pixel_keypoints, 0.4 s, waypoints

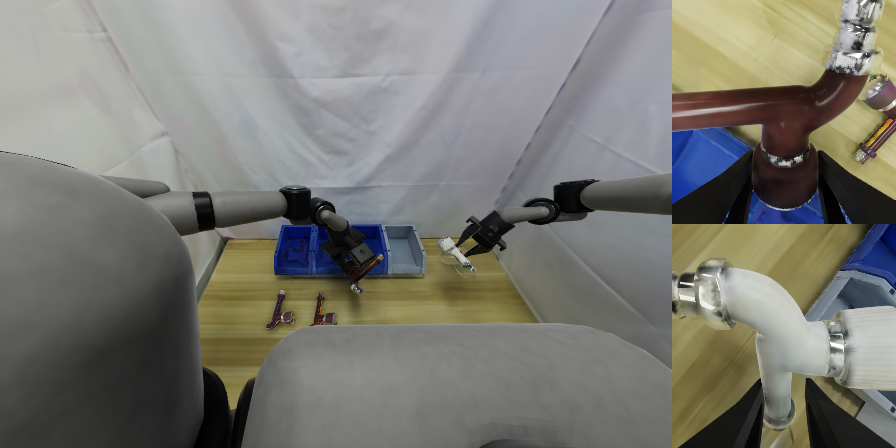R 343 78 557, -49 69 54, -60 -71 36, 26. L 41 116 544, 29 84 47, -83 46 -31, 39. Base. Camera 617, -1 -69 -72

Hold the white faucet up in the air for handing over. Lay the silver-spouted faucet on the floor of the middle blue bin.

R644493551605537498601527486 L486489605502542592506536577 B500500500
